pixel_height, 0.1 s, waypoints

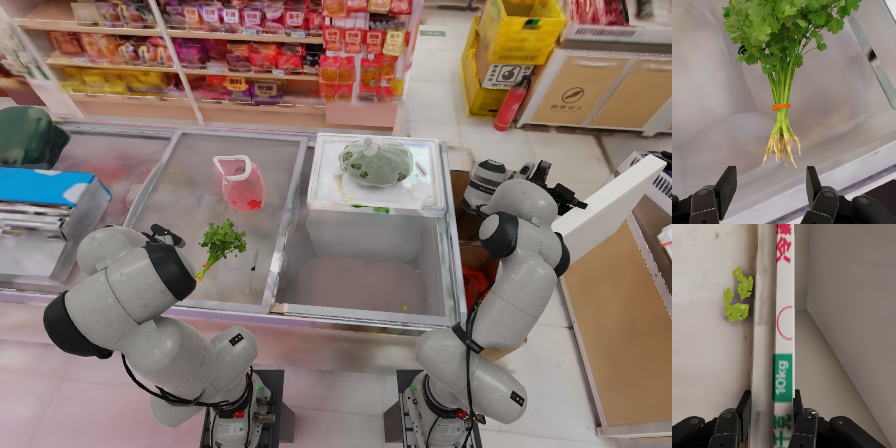R 762 881 635, 74 -19 -64, -27 -96 -2, 37. L -551 1087 536, 13 97 23, 87 0 -50, 61. Camera 1255, 0 83 55, 100 1 0

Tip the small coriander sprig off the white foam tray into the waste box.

R575207373498498497463 L180268170500500500501
